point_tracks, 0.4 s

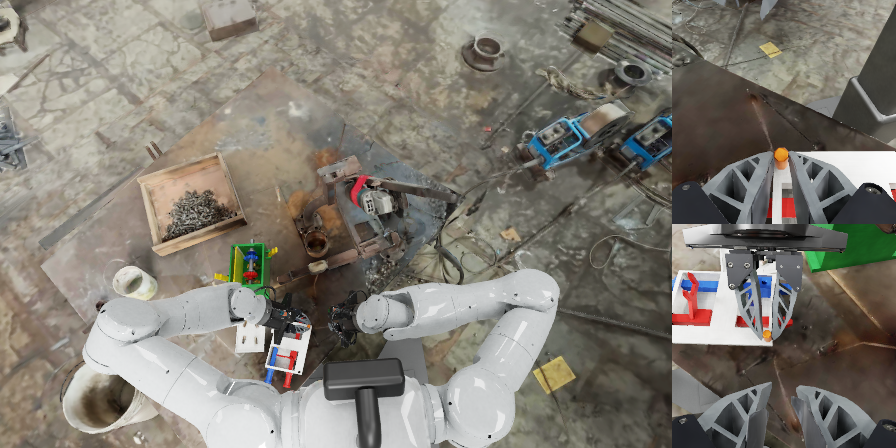R -6 280 1049, -53 25 81, 18 -90 40, 20. L -91 312 1110, 70 41 59, -20 90 -40, 9. Camera 1213, -1 -41 -91
0: (357.6, 318.7, 0.952)
1: (332.5, 327.4, 1.041)
2: (335.1, 313.5, 1.057)
10: (275.3, 315.4, 1.040)
11: (305.3, 330.4, 1.104)
12: (307.5, 320.9, 1.116)

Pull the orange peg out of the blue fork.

0: (357.5, 318.7, 0.952)
1: (332.4, 327.5, 1.041)
2: (335.0, 313.5, 1.057)
10: (275.3, 315.8, 1.038)
11: (305.0, 332.6, 1.101)
12: (307.9, 319.7, 1.116)
